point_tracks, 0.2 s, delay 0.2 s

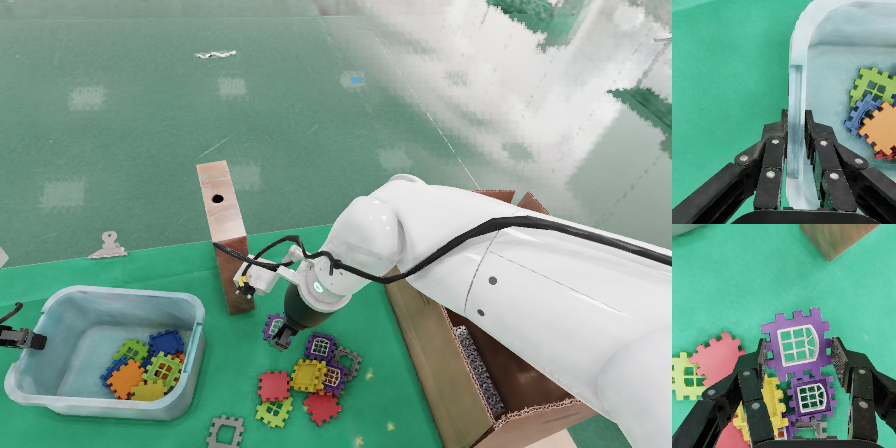R -95 183 711, -35 45 82, 38 -74 56, 53. L -468 183 621, -2 37 93, 100 4 0, 13. Camera 745, 10 -63 -77
0: (300.8, 309.0, 0.612)
1: (272.6, 346.1, 0.690)
2: (291.3, 310.0, 0.731)
10: (-31.2, 333.4, 0.509)
11: (44.2, 342.8, 0.621)
12: (22.5, 342.0, 0.620)

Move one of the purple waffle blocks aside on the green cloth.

0: (295.0, 316.7, 0.636)
1: (270.4, 344.6, 0.723)
2: (287.9, 316.1, 0.754)
10: (-31.2, 333.4, 0.509)
11: (40.8, 342.7, 0.621)
12: (25.8, 342.1, 0.620)
